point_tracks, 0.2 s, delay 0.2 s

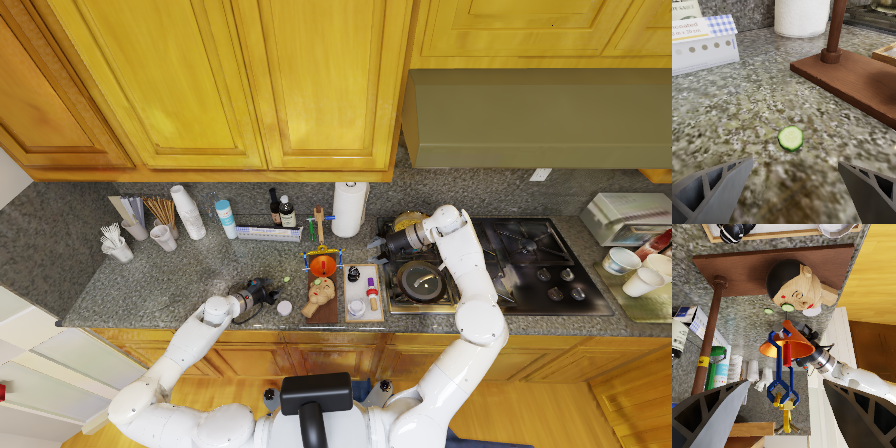R 115 105 1020, -80 37 48, -7 73 -68, 52. L -253 261 1228, 56 -16 81, 77 46 -44, 59. Camera 1111, -1 -68 -74
0: (399.3, 242.3, 0.963)
1: (368.6, 245.9, 1.045)
2: (368.7, 262.2, 0.995)
10: (254.1, 295.6, 1.131)
11: (282.8, 290.6, 1.211)
12: (270.2, 280.3, 1.246)

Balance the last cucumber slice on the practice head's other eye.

0: (399.3, 242.2, 0.962)
1: (368.7, 245.9, 1.045)
2: (368.7, 262.2, 0.995)
10: (255.3, 294.8, 1.139)
11: (283.2, 289.3, 1.221)
12: (271.2, 279.8, 1.253)
